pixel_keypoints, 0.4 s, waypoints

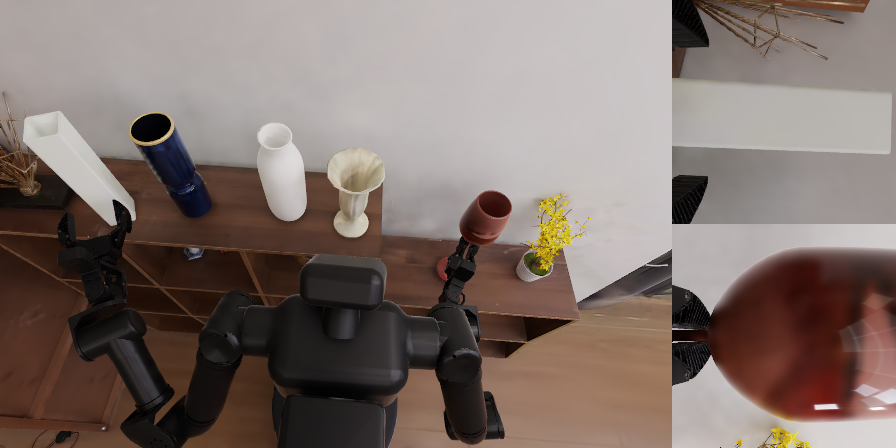R 451 39 1246, 44 -78 44, 90 39 -21, 10. L -612 -51 942, -33 -89 31, 95 -30 14, 105. Camera 1358, 1 -49 -87

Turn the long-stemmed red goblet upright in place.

R623565511630518507637522509 L264534500284459500232480500
